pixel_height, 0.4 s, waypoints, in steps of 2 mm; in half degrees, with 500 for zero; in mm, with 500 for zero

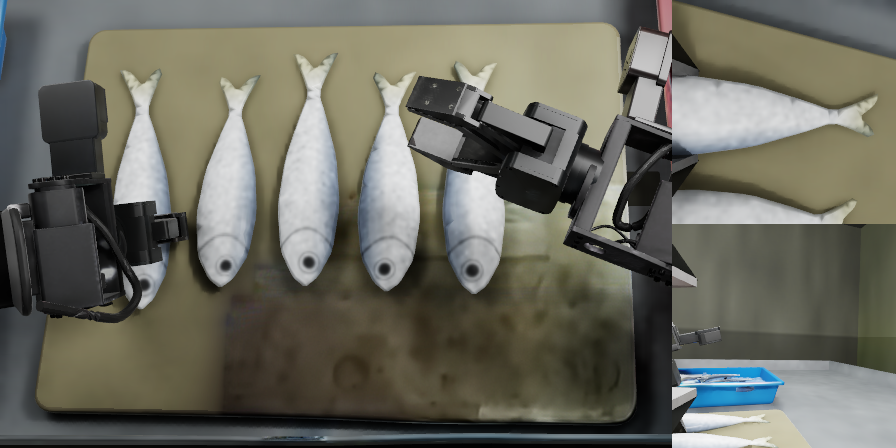R 0 633 287, -91 -3 41, -1 100 4, 73. L -271 800 254, -3 94 35, 100 0 9, 57. Camera 1624, -10 95 30, 99 10 0

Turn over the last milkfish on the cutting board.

R405129494494505500499 L142230412500500500492
